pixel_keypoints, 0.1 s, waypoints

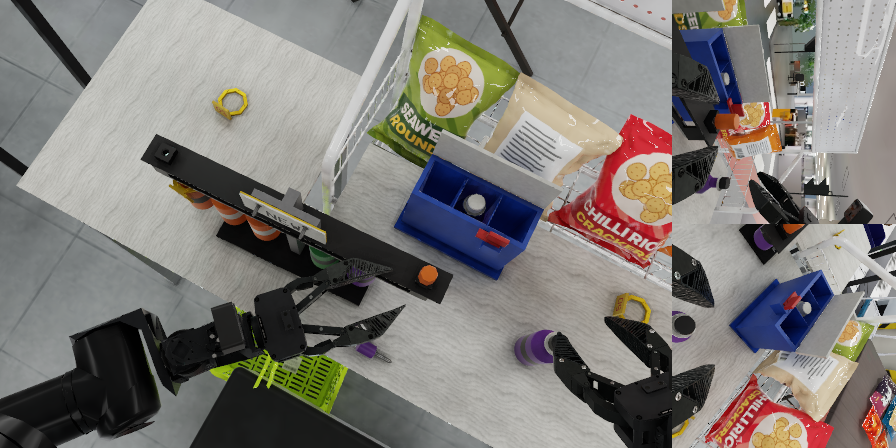R 302 127 759, -20 -46 86, 96 -28 7, 61. L 69 81 764, 95 -30 9, 31 92 -25, 46. Camera 975, 0 -26 -96

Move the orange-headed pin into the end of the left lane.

R807758500713670499777639500 L480633502583628500563548501
